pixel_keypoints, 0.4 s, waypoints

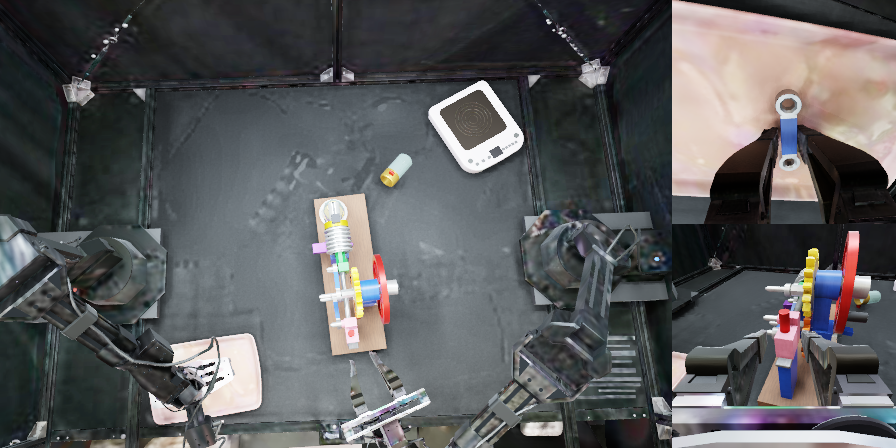R 47 239 868, -39 -82 42, 92 -36 14, 29. L -264 305 995, -2 25 97, -94 33 -10, 12. Camera 1053, 0 -23 -97

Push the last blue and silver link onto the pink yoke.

R557808498512715499541696500 L348744451360740458370734457
